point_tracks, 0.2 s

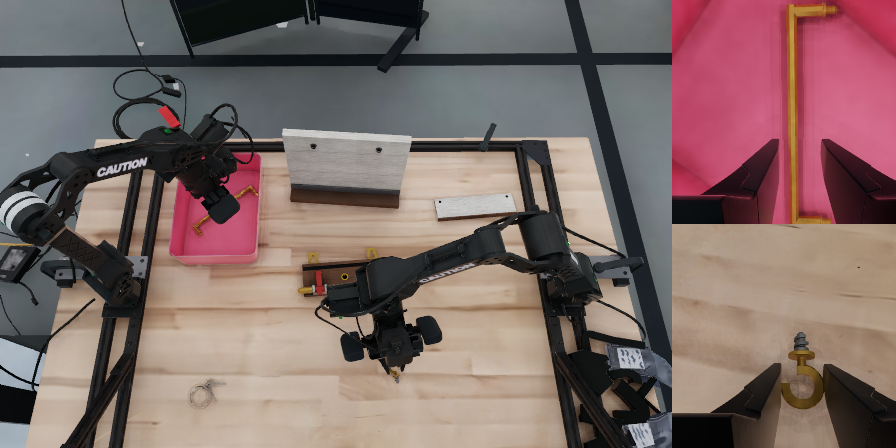R 112 275 969, 15 88 45, -98 20 -6, 22. L -263 -57 1108, 14 31 94, 64 70 -33, 21. Camera 1041, -1 -41 -91
0: (387.8, 316.8, 0.915)
1: (404.7, 364.0, 0.971)
2: (383.6, 368.6, 0.968)
10: (194.5, 176.3, 0.996)
11: (221.9, 204.6, 1.101)
12: (211.5, 191.9, 1.115)

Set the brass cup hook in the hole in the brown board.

0: (385.8, 314.2, 0.907)
1: (395.2, 358.2, 0.973)
2: (385.1, 360.3, 0.972)
10: (194.4, 176.3, 0.995)
11: (221.7, 204.4, 1.101)
12: (211.7, 192.1, 1.115)
